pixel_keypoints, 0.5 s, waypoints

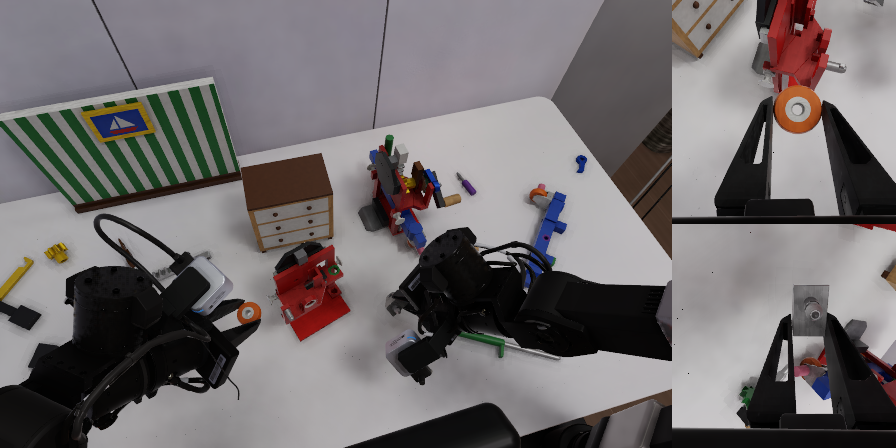R 98 111 640, -44 10 89, -61 -76 -22, 18. L -111 111 529, 53 -14 84, 73 57 -37, 29. Camera 663, 0 -52 -85

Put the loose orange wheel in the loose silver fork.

R627618486566623473560605482 L370661467464632465455612448
